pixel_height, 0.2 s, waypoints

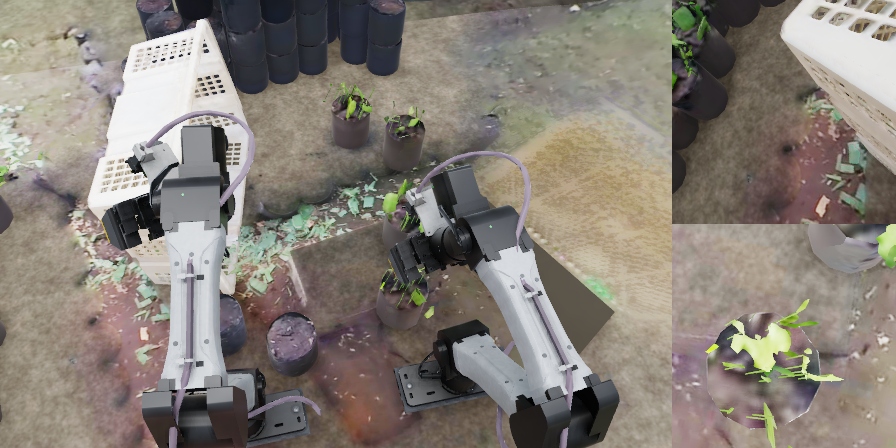R 156 841 513, -20 89 42, 90 -1 44, 94. L -285 714 500, -71 62 34, 65 37 66, 93. Camera 1084, 0 83 56, 100 0 0

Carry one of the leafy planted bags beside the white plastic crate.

R426262227494500497500 L142225375514507480501
